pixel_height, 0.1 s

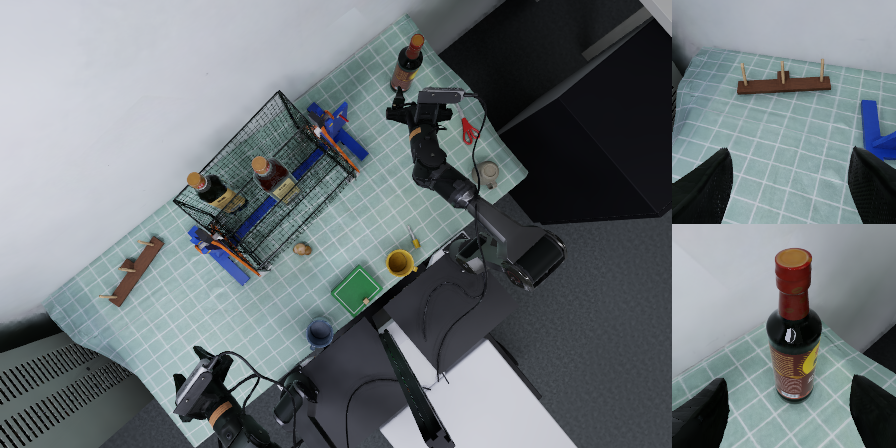R 179 845 334, -2 52 85, 100 4 0, 67. L -305 785 -262, -69 56 46, 58 5 81, 60. Camera 1085, 0 100 4, 100 0 0

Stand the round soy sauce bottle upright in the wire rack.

R419089251503500496499 L190365300500500500499
